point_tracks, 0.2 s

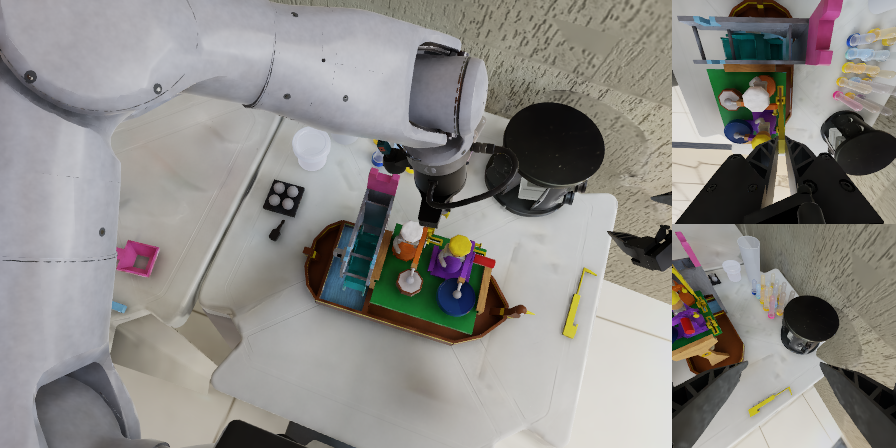R 430 -10 664, -24 -21 95, 80 -59 7, 82. L 165 -22 687, 25 45 86, 31 -88 37, 6. Camera 897, 0 -39 -92
0: (723.3, 237.0, 0.551)
1: (609.5, 238.0, 0.660)
2: (663.3, 196.0, 0.668)
10: (443.2, 163.3, 0.584)
11: (449.3, 201.6, 0.692)
12: (445.6, 216.7, 0.682)

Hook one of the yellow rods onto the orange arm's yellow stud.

0: (723.3, 236.8, 0.551)
1: (609.3, 238.0, 0.660)
2: (663.4, 195.8, 0.668)
10: (443.4, 163.8, 0.588)
11: (448.4, 203.6, 0.694)
12: (445.4, 215.2, 0.687)
